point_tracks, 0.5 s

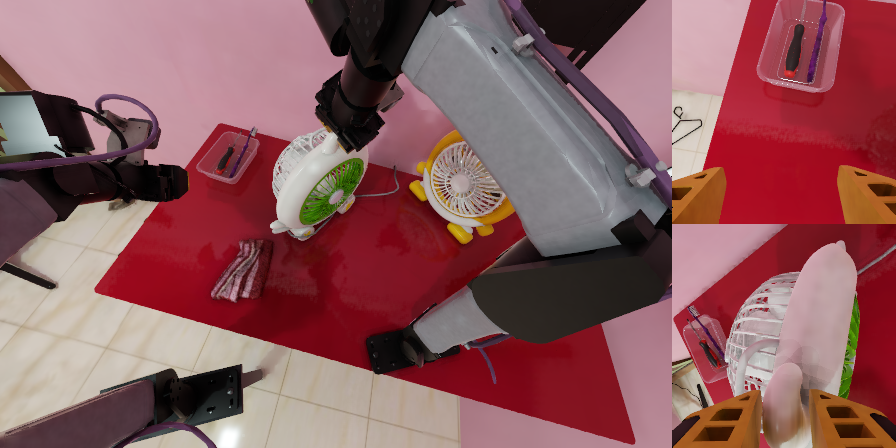R 6 -159 419, -19 5 98, 65 75 9, 23. L -341 -93 470, -3 -24 97, 99 10 6, 59. Camera 568, 10 -49 -87
0: (358.4, 94.7, 0.301)
1: (331.1, 124.6, 0.417)
2: (347.0, 143.7, 0.421)
10: (109.5, 181.0, 0.353)
11: (184.3, 179.3, 0.472)
12: (142.9, 174.7, 0.468)

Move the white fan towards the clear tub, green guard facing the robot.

0: (360.4, 80.5, 0.308)
1: (363.8, 114.9, 0.426)
2: (366.9, 125.6, 0.425)
10: (109.6, 181.0, 0.354)
11: (184.4, 179.4, 0.472)
12: (142.8, 174.8, 0.468)
